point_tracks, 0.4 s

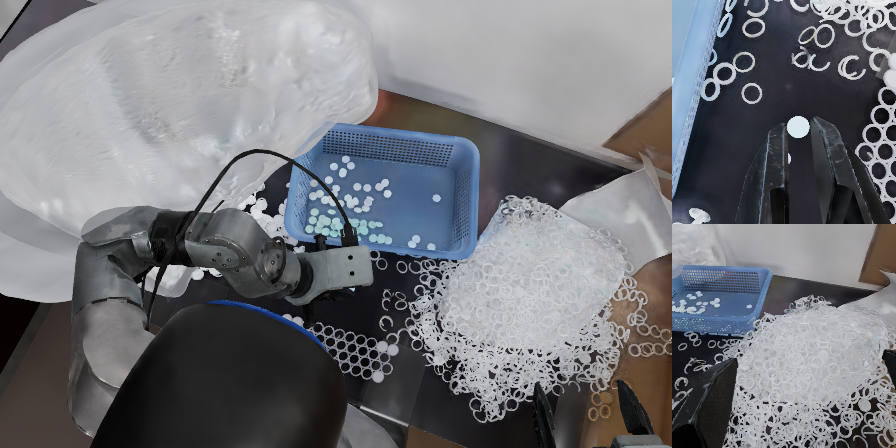R 263 179 545, -2 -81 58, 100 -1 2, 82. L 15 88 709, 58 22 79, 10 94 -33, 10. Camera 753, 0 -33 -94
0: (619.2, 519.2, 0.475)
1: (533.5, 391.3, 0.544)
2: (627.9, 389.7, 0.546)
10: (291.0, 275.4, 0.614)
11: (348.0, 297.9, 0.704)
12: (345.7, 276.5, 0.714)

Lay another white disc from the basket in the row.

0: (619.3, 519.2, 0.475)
1: (533.5, 391.3, 0.544)
2: (627.9, 389.6, 0.546)
10: (295.2, 284.3, 0.632)
11: (347.2, 298.8, 0.727)
12: (344.7, 285.3, 0.733)
